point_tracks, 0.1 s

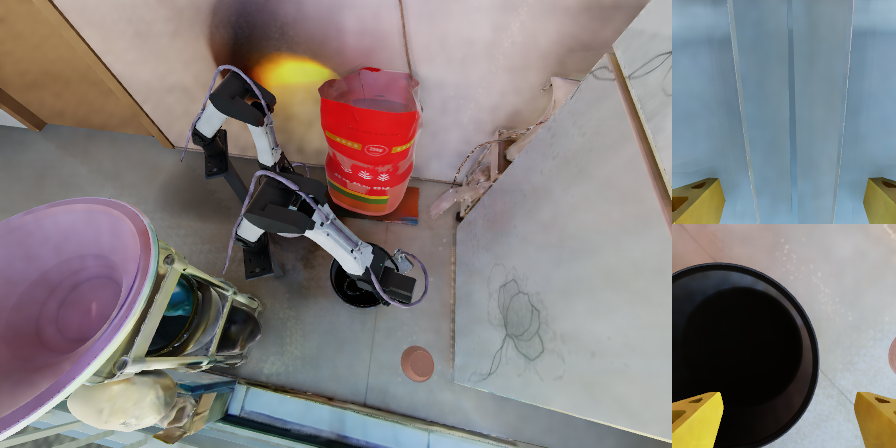R 141 170 795, 32 23 92, 58 72 -38, 73. L -199 -90 1076, 2 43 90, 91 37 -20, 72. Camera 1050, -5 -44 -90
0: (376.3, 279.4, 0.685)
1: (373.5, 269.0, 0.813)
2: (393.9, 293.9, 0.777)
10: (280.5, 184.8, 0.968)
11: (296.7, 205.6, 1.067)
12: (276.8, 197.6, 1.085)

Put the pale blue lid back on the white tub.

0: (376.3, 279.5, 0.685)
1: (373.6, 269.0, 0.813)
2: (394.0, 294.0, 0.777)
10: (279.2, 182.8, 0.954)
11: (296.0, 204.2, 1.053)
12: (275.5, 196.1, 1.072)
